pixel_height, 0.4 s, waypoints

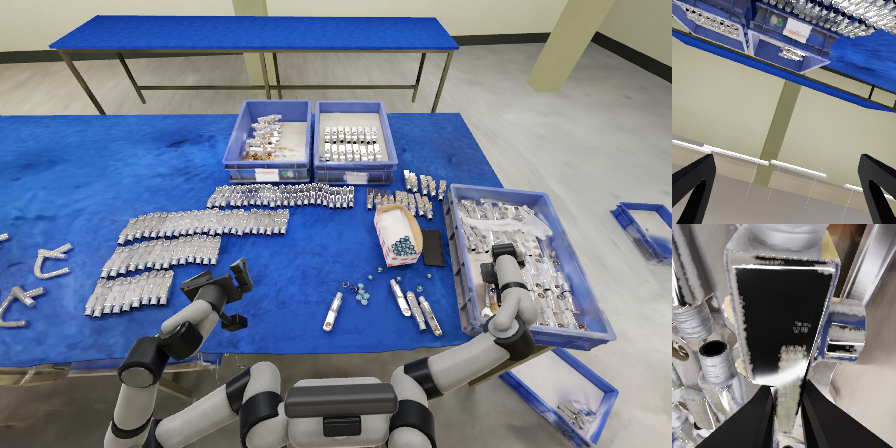R 599 933 506, 34 93 14, -94 32 13, 15. L -249 585 341, -4 38 93, -93 32 -17, 89. Camera 1013, 1 77 63, 100 -2 0

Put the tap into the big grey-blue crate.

R494279080502500501485
